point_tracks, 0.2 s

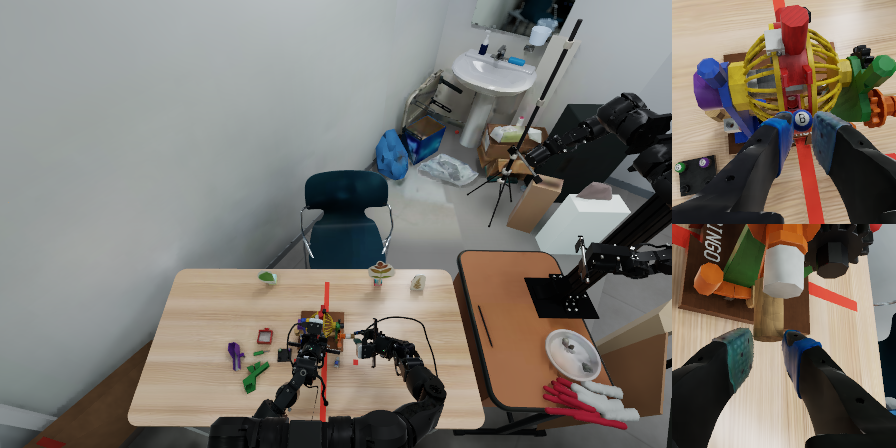R 69 402 1182, -74 -4 67, 2 -100 -3, 15. L -59 365 1095, 12 -18 98, 99 14 -10, 11. Camera 1273, -1 -62 -78
0: (383.5, 345.9, 1.101)
1: (355.2, 341.3, 1.182)
2: (355.4, 331.5, 1.181)
10: (311.1, 354.6, 0.978)
11: (322.9, 334.9, 1.093)
12: (313.6, 333.3, 1.096)

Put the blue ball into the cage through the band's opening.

0: (383.5, 345.9, 1.101)
1: (355.2, 339.2, 1.182)
2: (355.3, 333.6, 1.181)
10: (311.9, 353.7, 0.978)
11: (321.9, 333.8, 1.094)
12: (316.0, 332.8, 1.096)
